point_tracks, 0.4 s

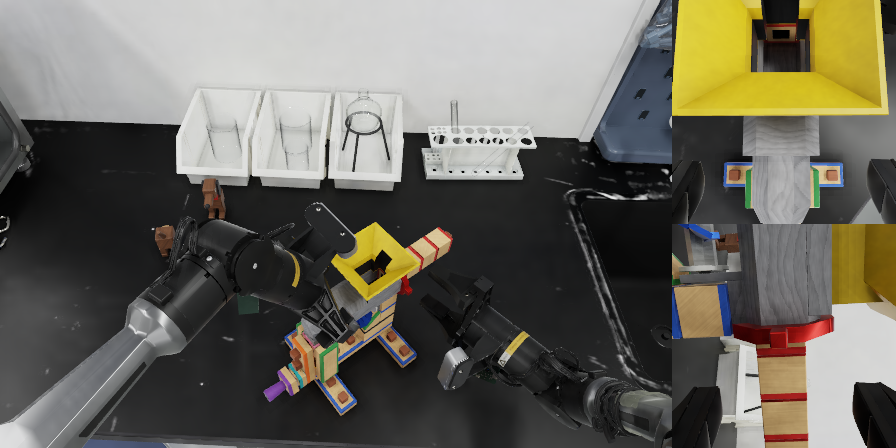R 144 96 714, -67 -55 50, -2 -66 -75, 61. L -12 98 639, 40 32 86, 60 62 -51, 81. Camera 766, 0 -65 -76
0: (502.9, 343.7, 0.654)
1: (430.3, 304.0, 0.744)
2: (437.7, 273.0, 0.683)
10: (281.2, 277.9, 0.536)
11: (350.5, 325.9, 0.613)
12: (305.1, 272.5, 0.665)

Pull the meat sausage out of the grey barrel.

0: (498.9, 338.7, 0.654)
1: (426.4, 298.5, 0.742)
2: (434.0, 267.9, 0.680)
10: (281.9, 278.7, 0.539)
11: (350.0, 328.5, 0.615)
12: (304.8, 275.4, 0.668)
